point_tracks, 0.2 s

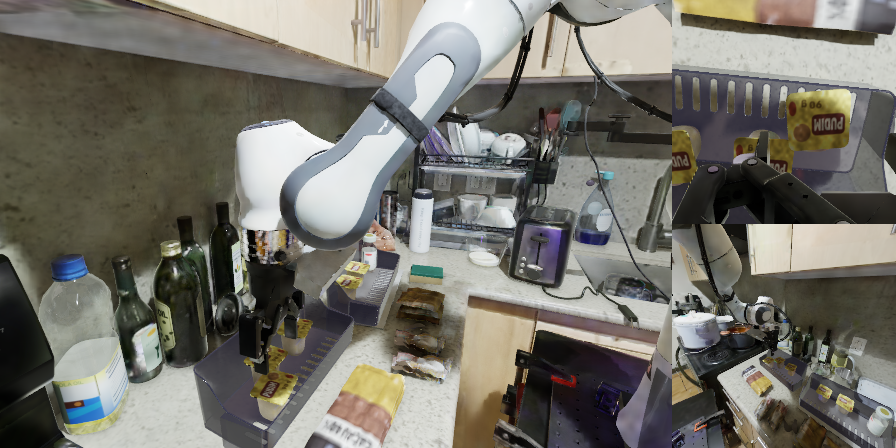R -91 202 552, -1 95 31, -36 28 -89, 84. Camera 487, 1 -95 -31
0: (274.0, 284.3, 0.515)
1: (293.1, 334.6, 0.598)
2: (258.9, 375.4, 0.506)

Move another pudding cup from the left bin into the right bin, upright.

0: (271.4, 285.8, 0.516)
1: (291.3, 335.8, 0.599)
2: (256.6, 376.8, 0.507)
